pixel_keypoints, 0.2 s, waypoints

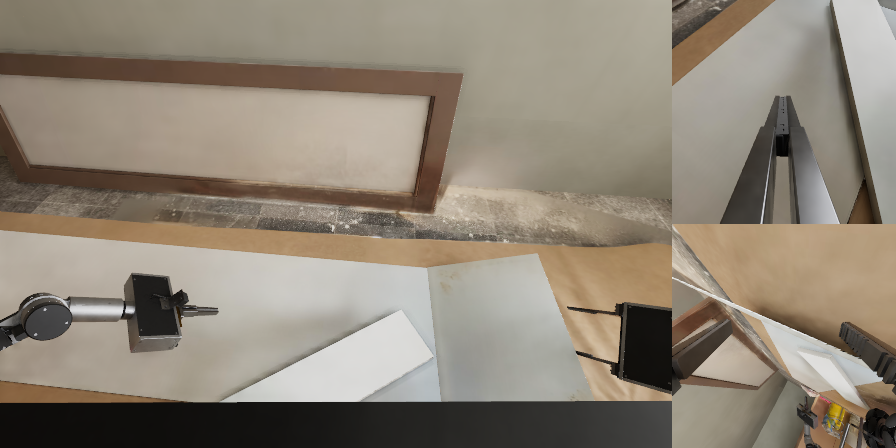R 564 252 764, -56 3 83, -24 95 -19, 92. L -293 207 756, 63 22 74, 47 66 -59, 0. Base. Camera 865, 0 -66 -75

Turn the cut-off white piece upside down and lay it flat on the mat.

R803676469733621456733686486 L324629500378635500376625500 B500500499
